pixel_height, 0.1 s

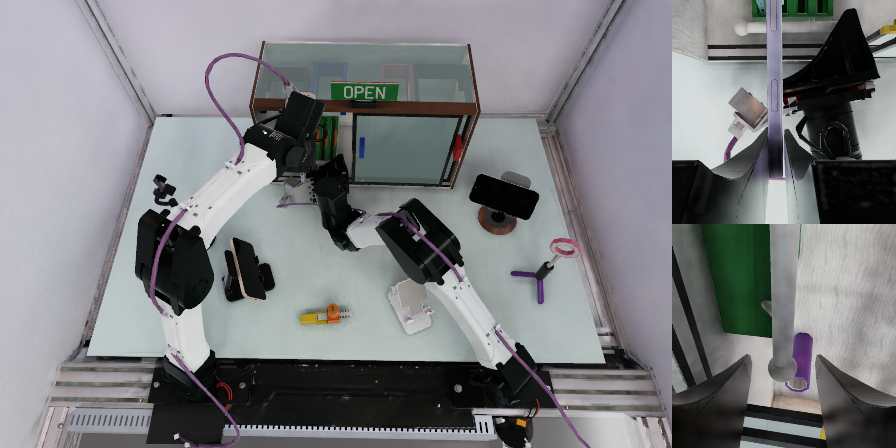R -10 900 711, -13 15 98, -2 -99 15, 44. L -89 761 611, 3 72 69, 100 1 -5, 10. Camera 955, -2 86 51, 100 2 0

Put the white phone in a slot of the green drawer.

R339165052500500499501 L302161193500500500490
